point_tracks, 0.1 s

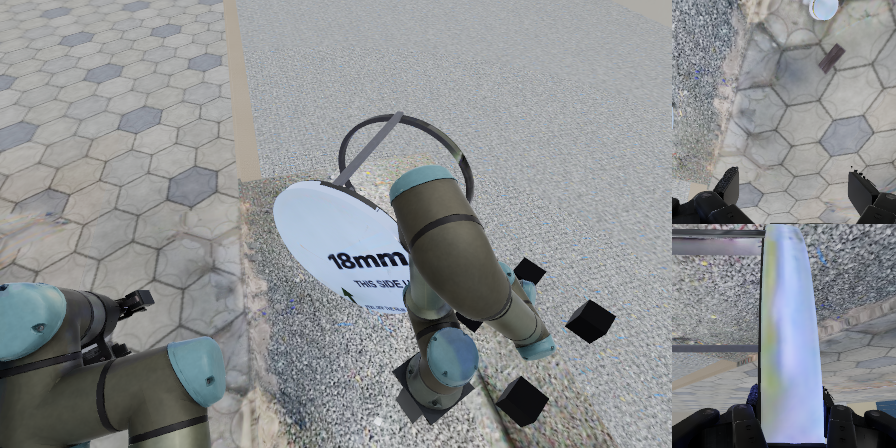R 262 175 1073, -75 -2 66, -52 64 -56, 47. L -408 174 625, -27 25 93, -84 41 -36, 88. Camera 1321, 0 -63 -77
0: (455.1, 284.3, 0.994)
1: (422.0, 271.4, 1.092)
2: (414.0, 286.9, 1.055)
10: (90.1, 318.3, 0.514)
11: (84.0, 333.3, 0.605)
12: (146.2, 303.5, 0.644)

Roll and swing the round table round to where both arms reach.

0: (456.8, 284.6, 0.983)
1: (420.8, 276.2, 1.069)
2: (417.8, 282.1, 1.055)
